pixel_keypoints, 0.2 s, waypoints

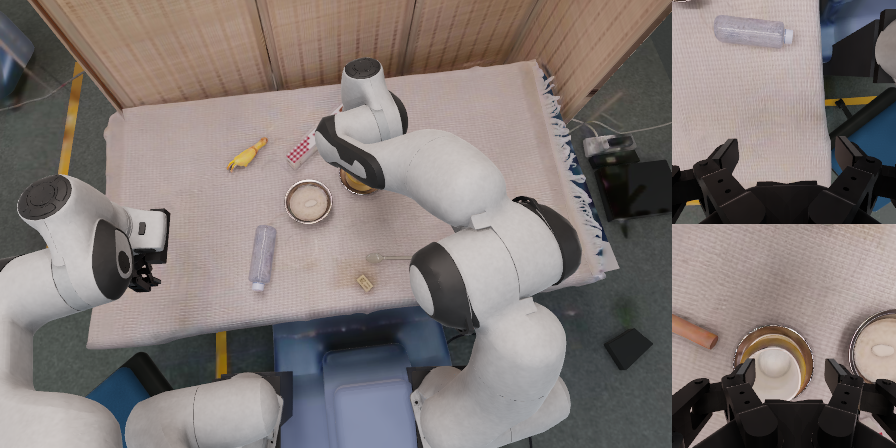R 68 -158 1096, 5 43 90, -91 39 -13, 63. L -359 71 845, 4 32 95, 5 94 -33, 85. Camera 1138, -2 -32 -95

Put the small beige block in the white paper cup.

R513410476533452463511471464 L268536480297600483304522483
